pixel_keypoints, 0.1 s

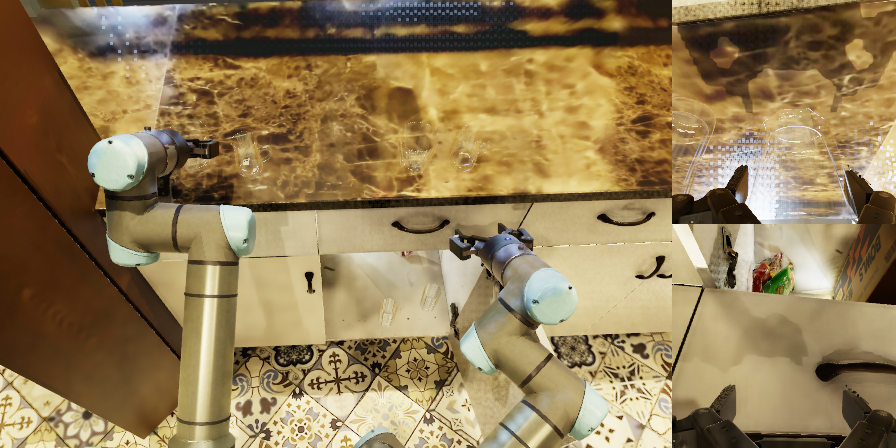R 290 14 1059, -10 -32 94, -99 12 -7, 87. L -288 -158 1021, 6 -24 97, -100 -7 4, 78. Camera 860, -1 -52 -85

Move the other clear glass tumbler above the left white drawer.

R661550511666512509612521510 L334398495344385495373389496
